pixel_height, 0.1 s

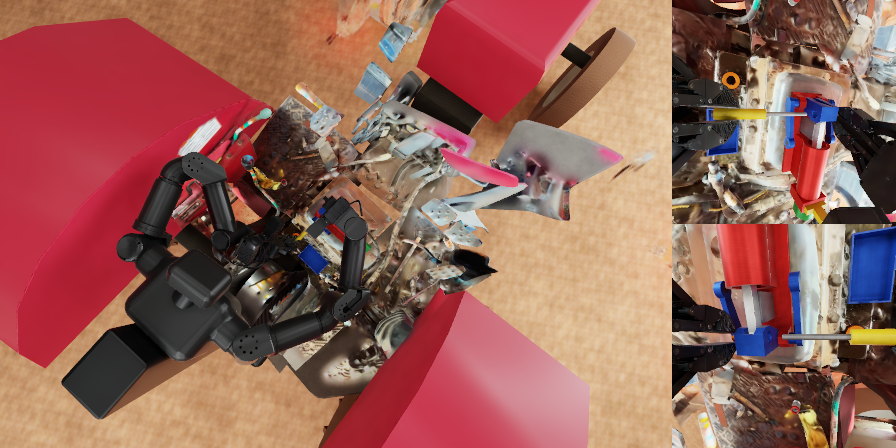R -14 1399 296, -7 95 31, -70 -27 66, 11. L -163 1397 146, 51 84 20, 70 -27 -66, 16. Camera 1586, 0 99 15, 100 0 0

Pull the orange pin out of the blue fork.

R335202187500501500489 L295241189500500500484
